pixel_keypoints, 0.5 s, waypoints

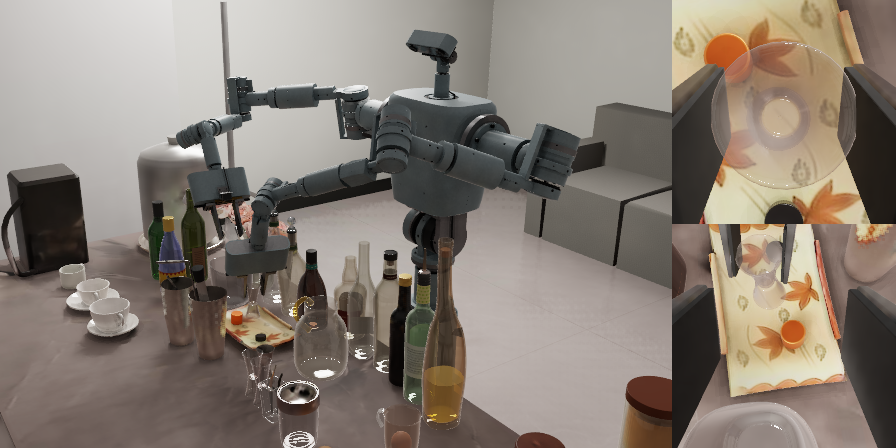R -282 22 1999, 26 93 -25, -90 15 -41, 47. L -217 172 1963, -15 70 70, 95 -10 30, 41. Camera 958, 0 -94 -34

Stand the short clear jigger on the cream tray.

R385452499406511498385515500 L422570509434610510404616507
